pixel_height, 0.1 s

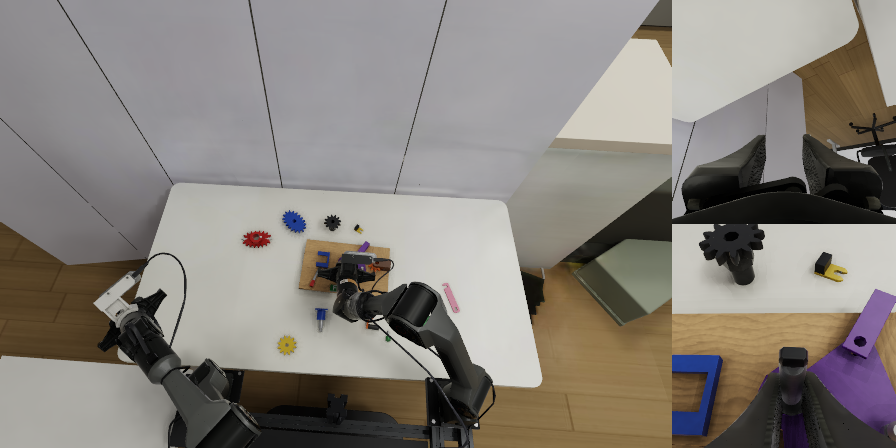R 42 1044 458, 0 58 81, 100 7 -5, 11. L -474 884 256, -53 73 43, -64 -1 -77, 32. Camera 1091, 1 87 49, 100 -1 0

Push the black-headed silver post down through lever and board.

R345263043498501494489 L131312207
